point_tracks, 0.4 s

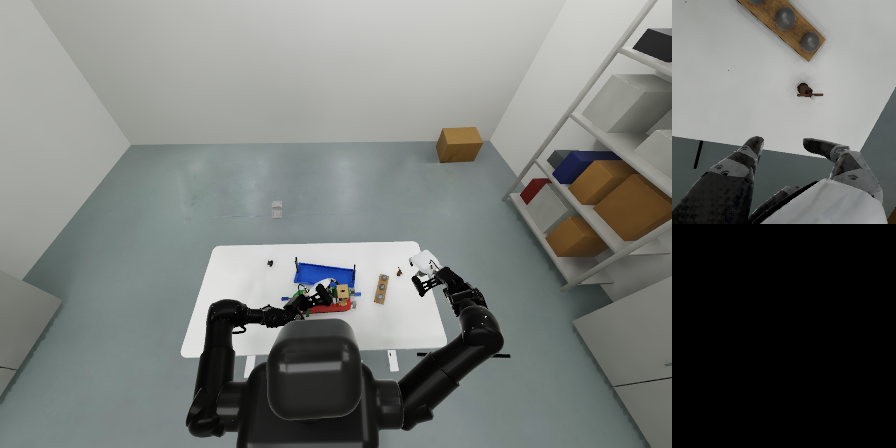R 332 195 1080, -9 47 88, -34 -84 42, 32, tips -1 122 194, 0 173 211, -15 121 160, -37 126 155, -59 132 151. L 14 293 1090, 84 30 46, -7 -77 64, 59, tips 5 92 199, 6 180 211, 18 115 159, 40 119 155, 62 123 151. Camera 1141, 2 -63 -77
0: (424.9, 260.0, 0.975)
1: (416.6, 275.4, 1.069)
2: (410.9, 264.3, 1.091)
3: (-0.001, 0.122, 0.194)
4: (0.000, 0.173, 0.211)
5: (-0.015, 0.121, 0.160)
6: (-0.037, 0.126, 0.155)
7: (-0.059, 0.132, 0.151)
10: (315.0, 286.9, 1.035)
11: (338.6, 283.8, 1.115)
12: (340.1, 300.9, 1.065)
13: (0.005, 0.092, 0.199)
14: (0.006, 0.180, 0.211)
15: (0.018, 0.115, 0.159)
16: (0.040, 0.119, 0.155)
17: (0.062, 0.123, 0.151)

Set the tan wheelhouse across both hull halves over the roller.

0: (425.0, 260.0, 0.975)
1: (416.8, 275.8, 1.068)
2: (410.7, 263.8, 1.092)
3: (-0.001, 0.123, 0.193)
10: (315.0, 287.2, 1.035)
11: (339.0, 288.0, 1.103)
12: (339.8, 296.7, 1.077)
